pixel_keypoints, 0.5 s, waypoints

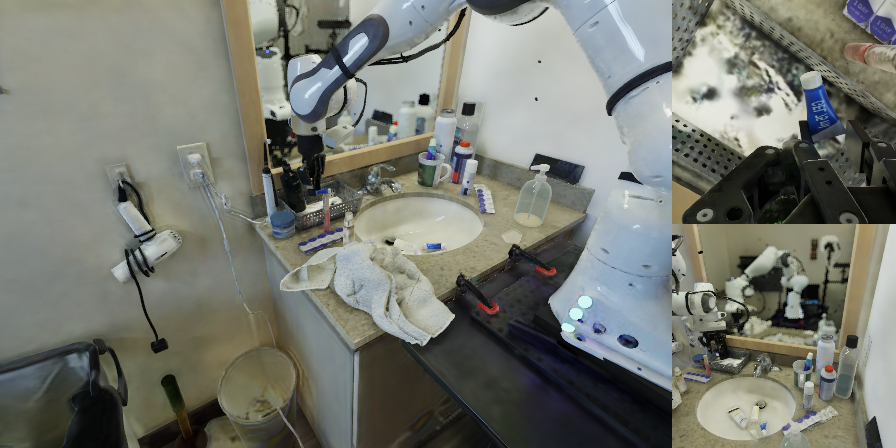R -63 -100 948, 5 86 50, -37 48 -79, 30. Camera 512, -1 -85 -52

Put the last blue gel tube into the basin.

R538396516536457481537460503
